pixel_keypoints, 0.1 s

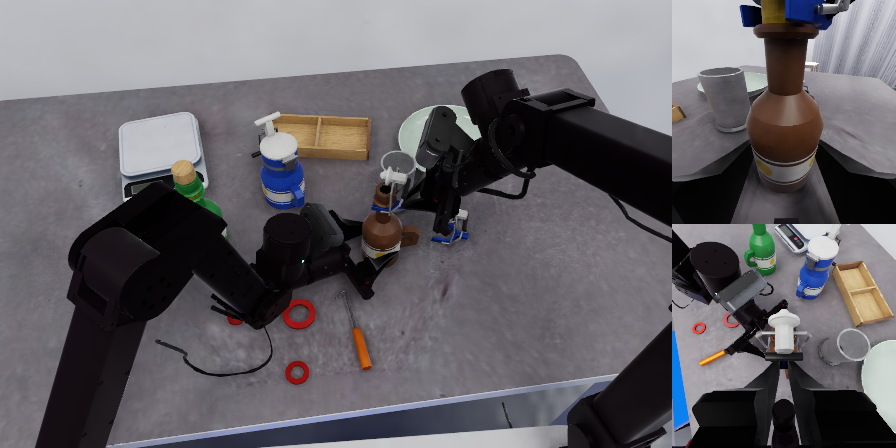R 106 -32 736, -59 33 73, 28 -77 58, 10. L 70 29 832, 85 -25 46, 49 69 -54, 62. Camera 717, 0 -60 -80

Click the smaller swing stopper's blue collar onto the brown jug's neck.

R644417501574475503576460495 L480560499552542512538515485
